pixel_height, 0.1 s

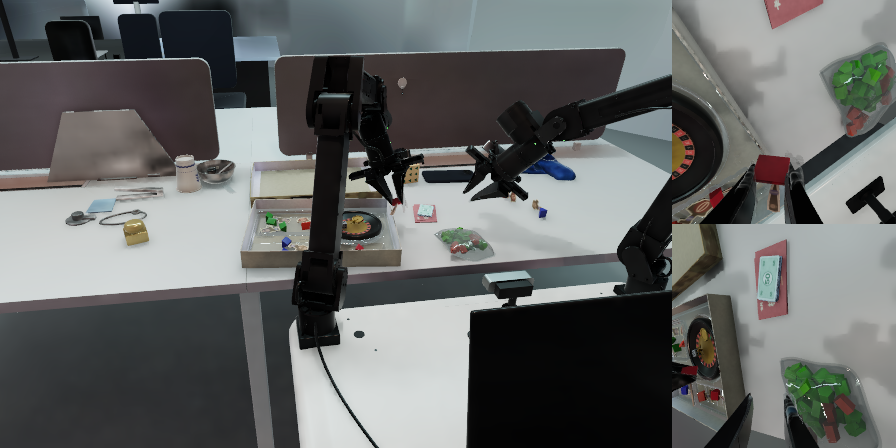R 299 449 953, -55 77 32, 78 61 -12, 23. L 134 463 954, 35 92 -19, 86 -39 -32, 21. Camera 559, 0 48 88, 100 0 0

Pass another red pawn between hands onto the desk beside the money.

R463195113505507510501 L412197098498503491487
